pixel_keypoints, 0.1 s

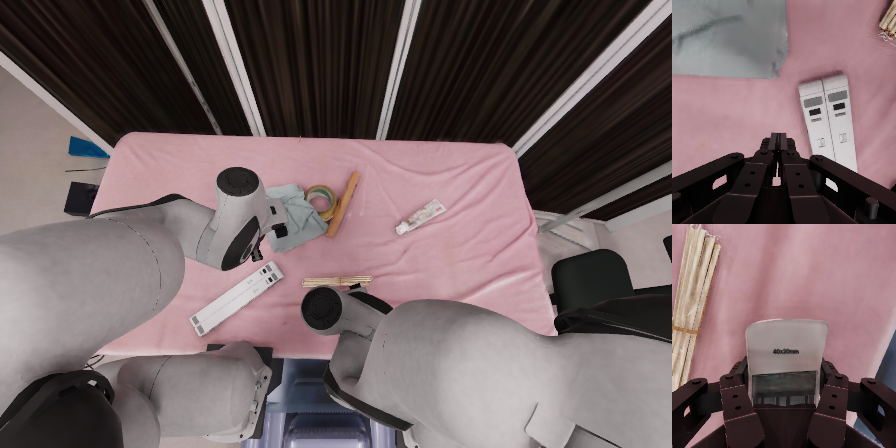R 9 250 789, 10 34 93, 31 88 -36, 51. L -223 65 793, -17 42 89, 37 86 -34, 1. Camera 871, 1 -36 -93

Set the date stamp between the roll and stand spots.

R498635517500629506504645524 L414509500419539502417532498
